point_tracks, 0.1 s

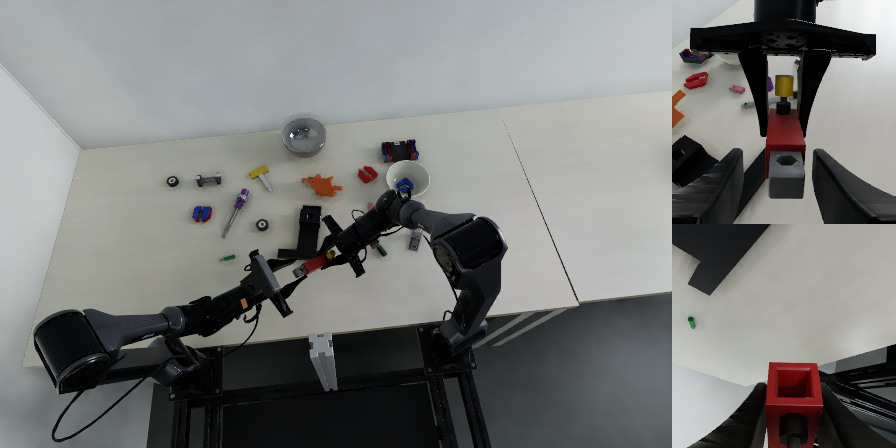R -30 89 949, -68 54 50, 51 84 -20, 26. L -95 110 896, 73 -31 61, 51 84 -19, 41. Camera 998, -1 -47 -88
0: (358.4, 234.7, 0.889)
1: (319.5, 252.1, 0.953)
2: (328.7, 267.9, 0.944)
10: (251.2, 292.3, 0.823)
11: (302.0, 282.1, 0.890)
12: (289.2, 259.8, 0.901)

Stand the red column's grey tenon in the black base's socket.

0: (361.0, 235.5, 0.888)
1: (325.2, 256.7, 0.953)
2: (329.3, 263.5, 0.950)
10: (247.0, 293.4, 0.813)
11: (299.1, 282.7, 0.879)
12: (285.9, 260.0, 0.891)
